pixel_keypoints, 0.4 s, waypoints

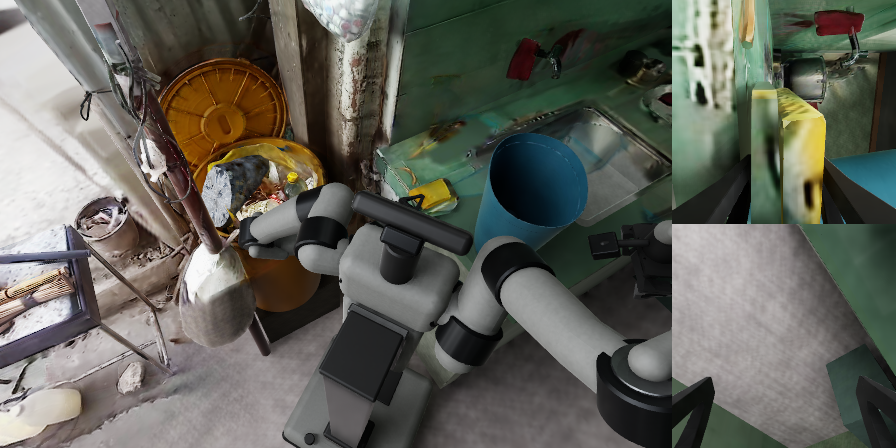R 564 93 759, 12 55 82, 15 -83 54, 90. L 250 -67 1200, 73 -59 34, -5 -54 -84, 39. Base. Camera 991, -1 -55 -83

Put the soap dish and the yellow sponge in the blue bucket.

R832524500804616498789534502 L556502500583464514583469487
